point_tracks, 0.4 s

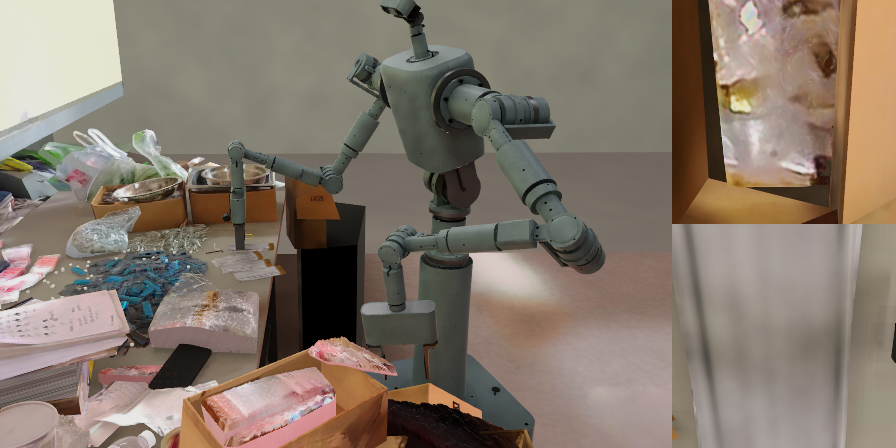R -324 59 2161, -1 94 34, -12 -33 93, 75. L 158 332 1438, 15 89 43, 98 -7 -20, 88. Base. Head -6 55. Camera 821, 0 -94 -34
0: (238.8, 207.7, 2.120)
1: (240.1, 246.6, 2.116)
2: (240.6, 236.5, 2.205)
10: (400.3, 327.9, 1.386)
11: (430.1, 370.9, 1.427)
12: (382.3, 372.0, 1.449)
base: (0.000, 0.000, 0.000)
head: (-0.104, 0.957)

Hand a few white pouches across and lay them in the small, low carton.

0: (239.0, 210.5, 2.124)
1: (240.4, 249.3, 2.120)
2: (240.8, 239.1, 2.208)
10: (400.3, 328.0, 1.386)
11: (430.1, 371.0, 1.427)
12: (382.3, 372.1, 1.449)
base: (0.000, 0.000, -0.001)
